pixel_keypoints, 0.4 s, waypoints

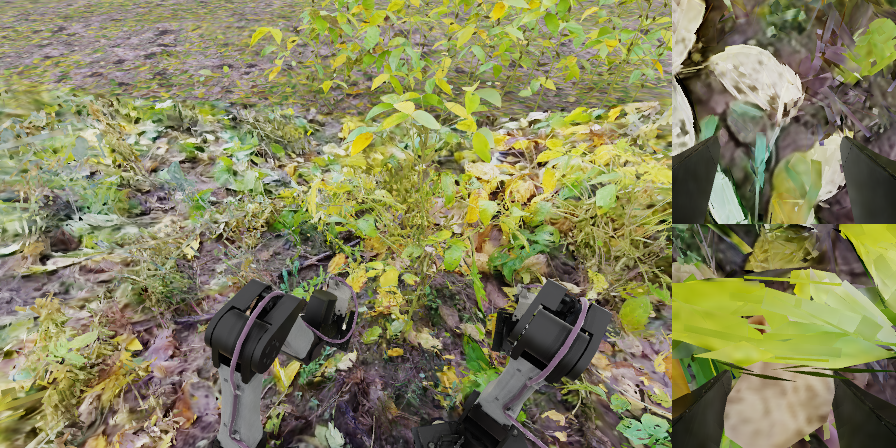R 446 307 961, 17 4 98, 97 17 -17, 58. L 0 283 992, 36 0 93, 89 29 -34, 71. Camera 987, 0 -72 -69

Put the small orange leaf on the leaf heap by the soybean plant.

R685697500657672499684681501 L528738443551708464513697448
